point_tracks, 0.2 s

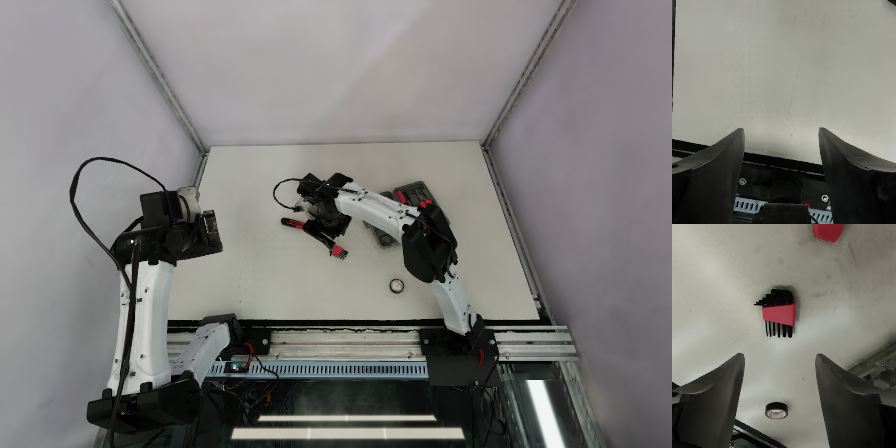R -3 46 871, -11 43 90, 52 -75 42, 58. L -325 56 723, -9 -6 99, 98 -19 8, 60. Camera 851, -3 -51 -86
0: (340.1, 222.0, 0.763)
1: (328.3, 249.5, 0.854)
2: (341.6, 229.6, 0.888)
10: (186.1, 254.3, 0.604)
11: (222.5, 243.4, 0.726)
12: (190.2, 249.6, 0.720)

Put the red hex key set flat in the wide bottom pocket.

0: (338.6, 224.6, 0.777)
1: (326.8, 250.9, 0.868)
2: (340.5, 231.5, 0.901)
10: (186.0, 254.3, 0.603)
11: (222.4, 243.3, 0.726)
12: (190.0, 249.6, 0.719)
